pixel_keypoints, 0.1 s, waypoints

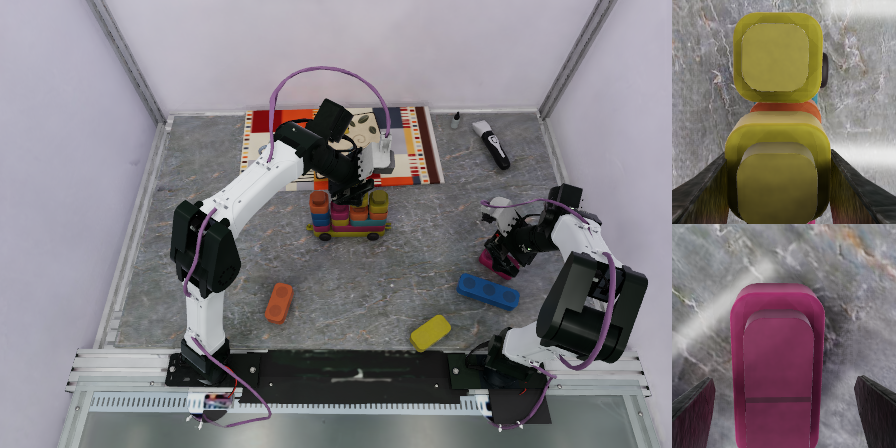R 392 75 985, -36 15 92, 64 -68 36, 67. L 52 -68 932, 69 32 66, 1 90 -44, 42. Camera 951, -3 -49 -87

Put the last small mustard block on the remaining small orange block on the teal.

R701547514651573512671532514 L486427507524471511523446503
